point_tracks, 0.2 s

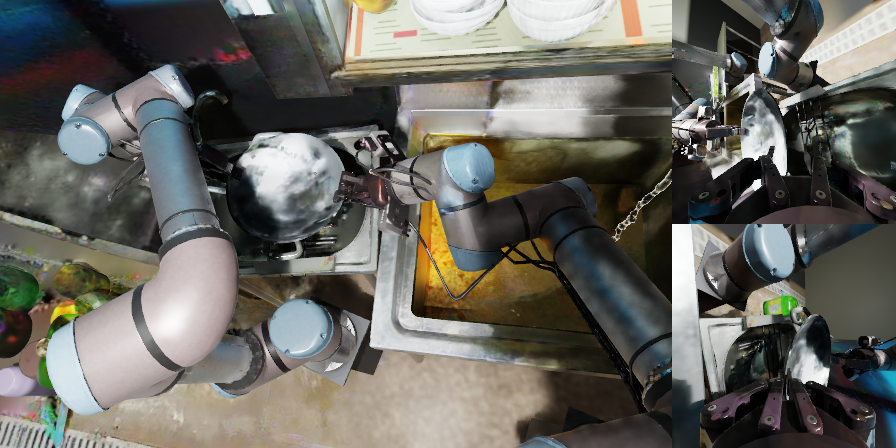R 9 -55 925, -64 9 76, -74 -35 -58, 6. L -214 -99 975, 82 37 43, -51 14 85, 50. Camera 1023, -22 -34 -91
0: (384.1, 187.2, 0.833)
1: (345.5, 198.9, 0.932)
2: (335.9, 193.8, 0.917)
10: (178.1, 151.4, 0.923)
11: (228.3, 180.5, 1.005)
12: (239.2, 172.9, 0.946)

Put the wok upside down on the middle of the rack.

0: (384.2, 187.2, 0.833)
1: (344.5, 198.3, 0.931)
2: (337.0, 194.4, 0.919)
10: (179.6, 152.0, 0.924)
11: (229.8, 180.8, 1.004)
12: (240.2, 173.7, 0.948)
